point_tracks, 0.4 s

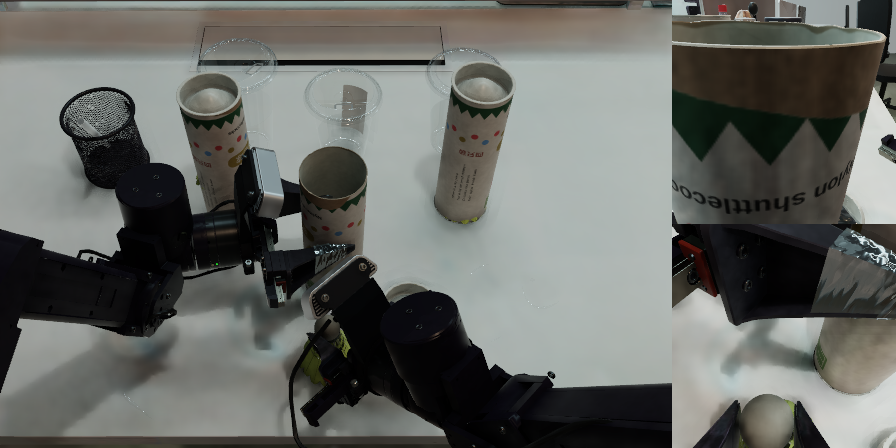R -8 109 716, -59 -19 78, 72 -56 41, 28. L 0 -1 727, 98 -14 15, 20 79 -58, 65. Camera 702, -1 -59 -81
0: (406.7, 372.6, 0.623)
1: (310.7, 345.2, 0.706)
2: (344.5, 316.2, 0.726)
10: (220.1, 240.1, 0.709)
11: (344.6, 256.5, 0.703)
12: (327.9, 192.2, 0.752)

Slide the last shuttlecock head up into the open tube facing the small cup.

0: (408.8, 366.6, 0.614)
1: (321.3, 333.0, 0.704)
2: (335.5, 320.7, 0.712)
10: (220.1, 240.0, 0.709)
11: (340.4, 240.1, 0.714)
12: (331.8, 206.9, 0.740)
